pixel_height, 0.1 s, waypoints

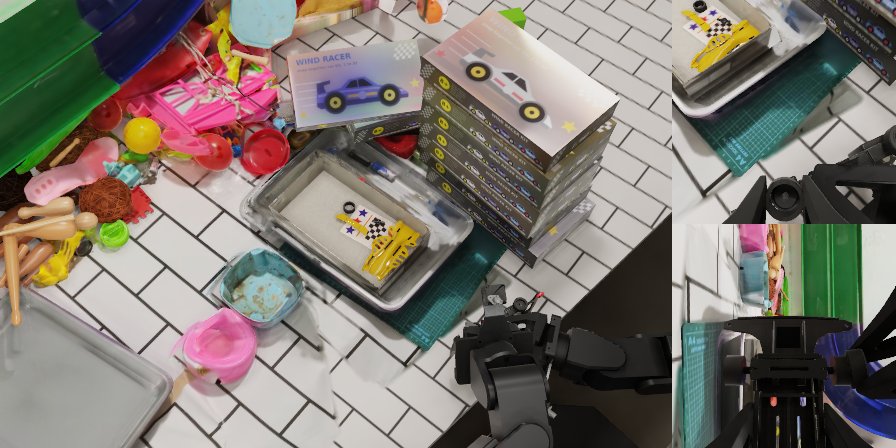R 223 1066 446, -95 0 30, 0 -100 0, 36. L 196 1018 431, -10 65 75, 99 1 12, 19. Camera 1151, 0 86 51, 100 0 0

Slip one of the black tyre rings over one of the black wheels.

R489332085500500500464 L476325133500498500496
